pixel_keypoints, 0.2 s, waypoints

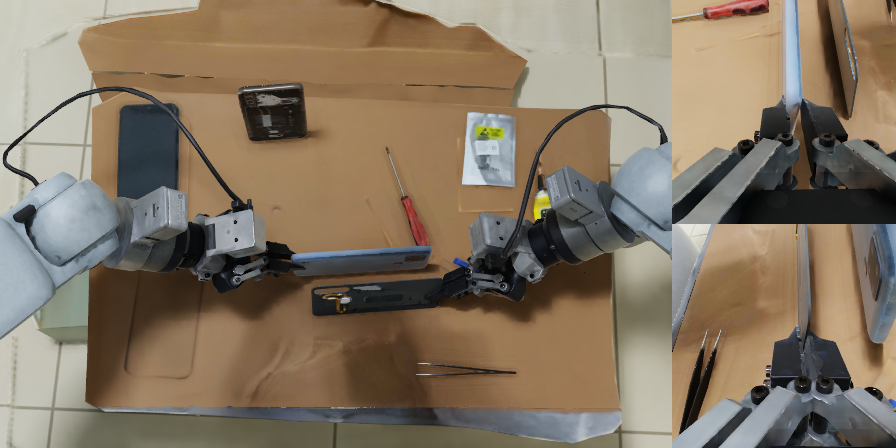R 115 85 1221, -76 40 51, -8 -84 54, 2. L -43 46 1214, 76 16 63, 7 94 -32, 9. Camera 1224, 0 -30 -95

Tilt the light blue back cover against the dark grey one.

R680548499596616501595597499 L380566496465584500463560495
